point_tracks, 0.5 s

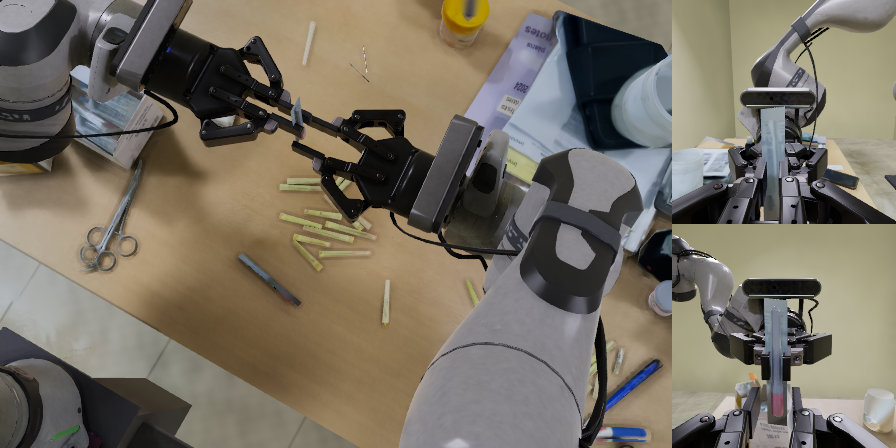R -28 -97 842, -90 -42 9, 43 -88 18, 30. L -43 -110 814, 90 43 -8, -44 88 -18, 13. Camera 1095, 0 -20 -98
0: (409.2, 182.1, 0.831)
1: (300.5, 156.2, 0.837)
2: (320.3, 117.4, 0.846)
10: (196.3, 74.3, 0.824)
11: (288.6, 134.1, 0.811)
12: (302.3, 107.8, 0.817)

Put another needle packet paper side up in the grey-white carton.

0: (466.5, 210.9, 0.818)
1: (355.7, 184.2, 0.824)
2: (375.1, 144.6, 0.833)
10: (144.2, 61.5, 0.818)
11: (239.7, 122.8, 0.830)
12: (248.1, 107.1, 0.833)
